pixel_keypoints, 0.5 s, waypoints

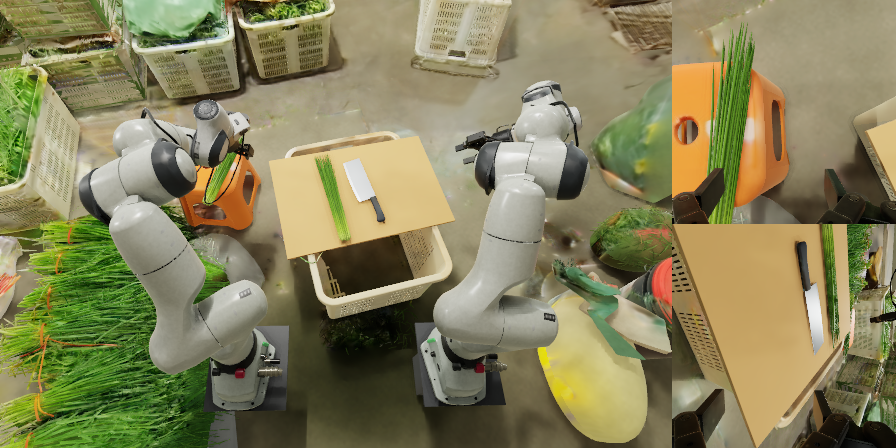R 429 -236 1337, -82 21 53, -56 -42 -71, 76. L -361 -248 1409, 0 19 98, 99 16 -3, 84. Camera 1205, 0 -46 -89

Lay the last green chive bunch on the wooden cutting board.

R660381500 L374375543399399537373391542
